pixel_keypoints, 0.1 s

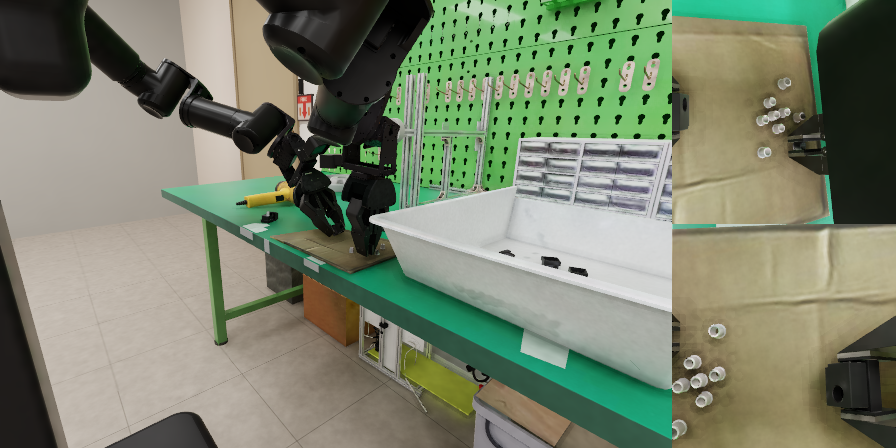R 58 46 683, -4 95 31, 78 -16 61, 7. L -3 9 796, 53 82 -22, -75 33 -57, 26. Camera 255, 0 -96 -27

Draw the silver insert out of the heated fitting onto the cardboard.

R532448501521540494536533507 L472444498488514492508501502
